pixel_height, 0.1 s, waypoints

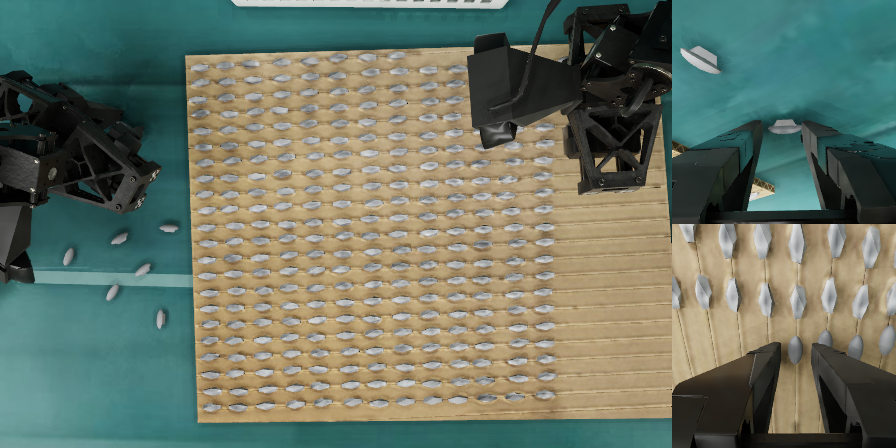R 205 667 128, 2 100 -5, -5 5 100, 11. L -231 674 127, 20 93 31, -82 -1 57, 17. Camera 686, -3 100 5, 100 3 0

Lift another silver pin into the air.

R578124019499500499499 L117129011500500500496
